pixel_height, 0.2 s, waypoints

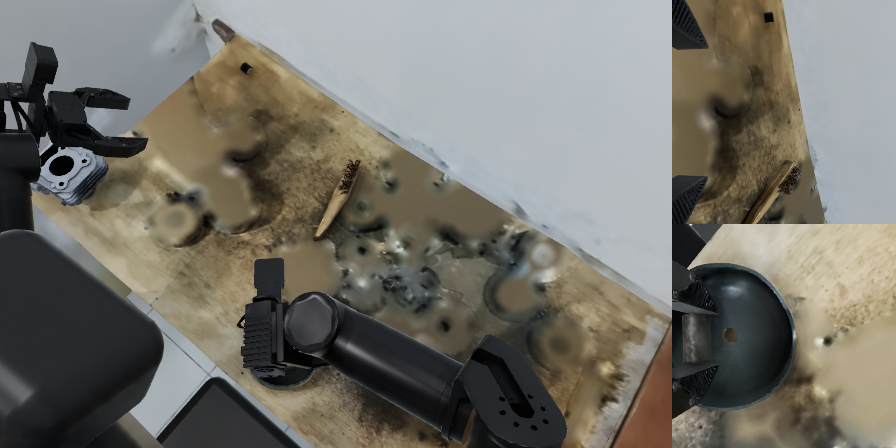R -97 906 174, 0 100 3, 100 -1 5, 46. L -359 740 577, 73 58 37, 48 -3 -88, 103. Camera 952, 0 90 45, 100 0 0

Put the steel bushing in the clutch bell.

R282361039500500500460
